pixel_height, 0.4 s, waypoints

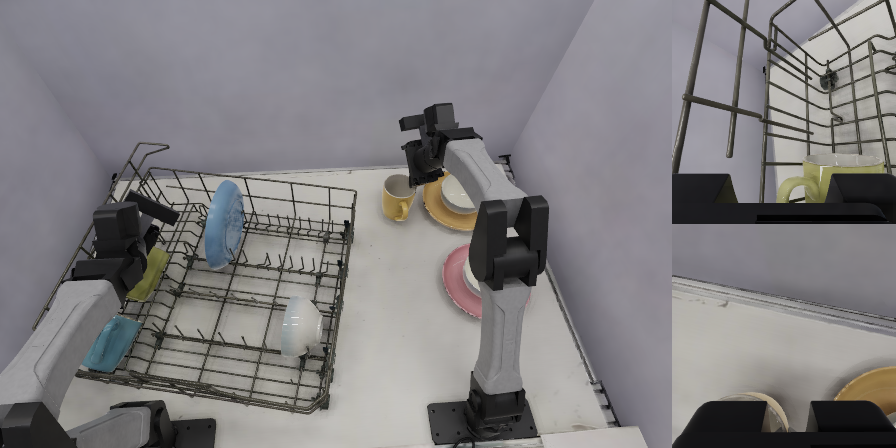R 190 749 641, -23 83 51, 95 7 31, 3. L -441 681 404, -45 58 68, 75 66 -7, 22. Camera 844, 0 82 57, 100 0 0

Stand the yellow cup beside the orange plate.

R412185095503499502497 L119250157499503502501
